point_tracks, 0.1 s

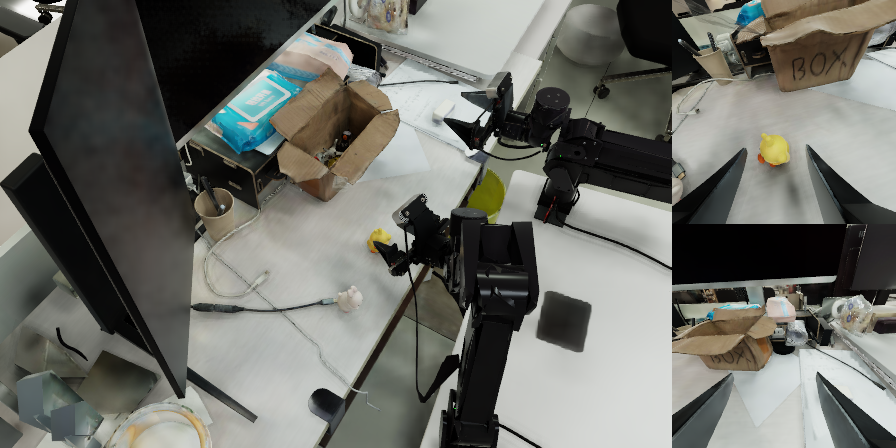R 253 -239 1215, -87 -34 36, 49 -67 55, 87. L 105 23 1145, -69 -24 68, 68 -54 50, 66. Camera 990, 0 -59 -81
0: (515.2, 125.0, 1.172)
1: (448.4, 123.5, 1.186)
2: (468.1, 94.3, 1.245)
10: (440.2, 252.5, 1.064)
11: (403.6, 223.8, 1.167)
12: (375.8, 248.0, 1.124)

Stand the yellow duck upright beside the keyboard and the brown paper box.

0: (515.3, 124.9, 1.172)
1: (448.5, 123.4, 1.186)
2: (468.1, 94.2, 1.245)
10: (451.9, 246.3, 1.017)
11: (415.5, 221.6, 1.128)
12: (385.9, 247.8, 1.085)
